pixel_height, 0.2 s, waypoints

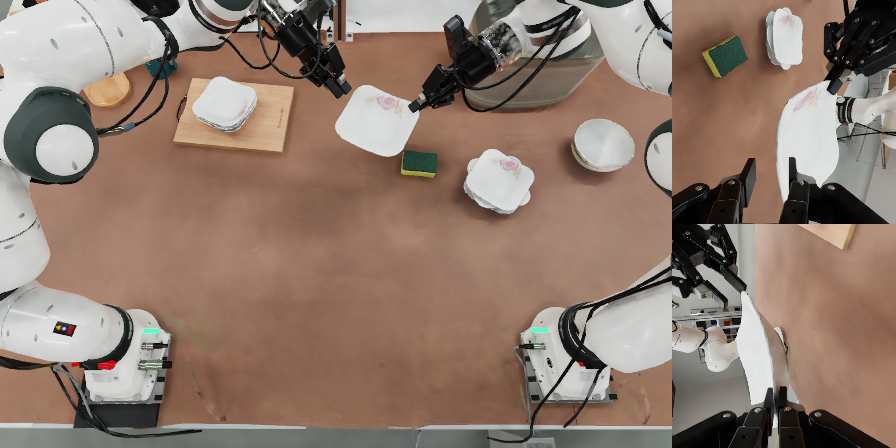R 165 722 549, -81 39 -44, 37 92 12, 7. L 4 708 584, 64 59 -49, 48 -81 -35, 32. Camera 1032, -1 93 36, 100 1 0

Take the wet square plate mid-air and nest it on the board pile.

R416108309500501500493 L340091325500500501501
